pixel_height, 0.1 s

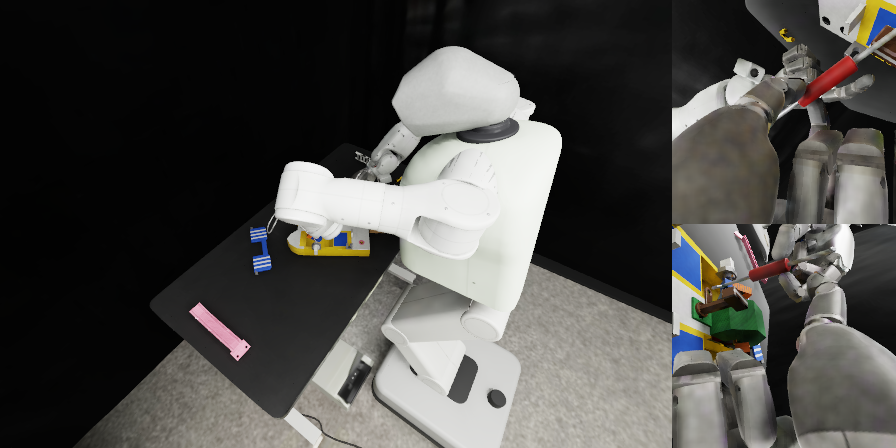R 54 794 863, -33 6 -94, 44 -87 -21, 92, tips -62 -46 199, -62 -158 197, -24 -79 96, -4 -83 91, 16 -88 80. L 33 767 805, 59 66 46, -65 6 75, 10, tips -40 85 192, -41 102 193, -25 76 100, -5 79 94, 14 83 85. Camera 935, 0 74 67, 100 0 0

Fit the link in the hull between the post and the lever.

R350197140500500500503t500499500i500500500r500500500l500500500 L345203165501502501490t500500500i500500500r500500500
